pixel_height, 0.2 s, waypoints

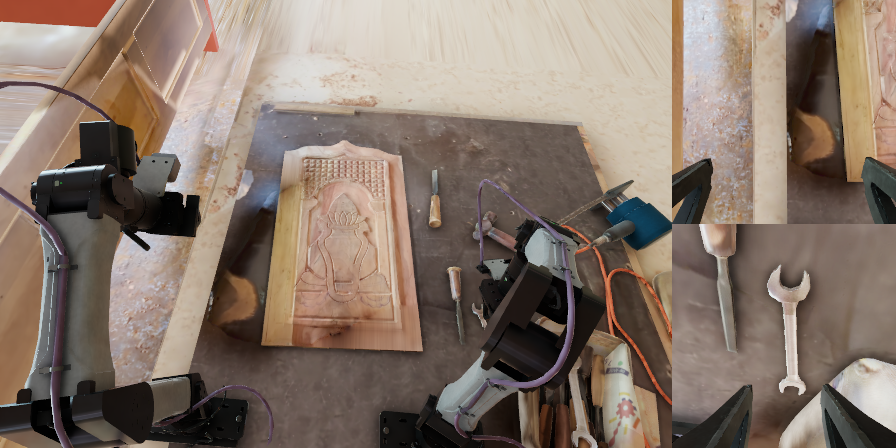R 368 792 301, -1 98 -19, 99 4 14, 42. L -277 568 387, 3 88 47, 100 0 -7, 90. Camera 874, 2 83 55, 100 -3 0

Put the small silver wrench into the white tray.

R497314073497498494501 L170218307
